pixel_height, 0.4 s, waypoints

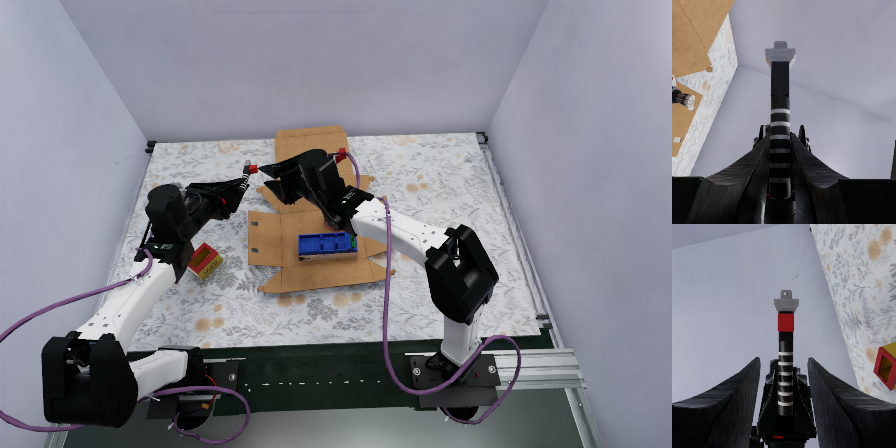R -160 652 538, -64 31 71, 14 95 -29, 38. L -224 657 515, 38 21 90, -16 -94 29, 15. Camera 913, 0 85 53, 100 1 0

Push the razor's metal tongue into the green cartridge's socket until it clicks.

R268177251498501499501 L245185254500502500485
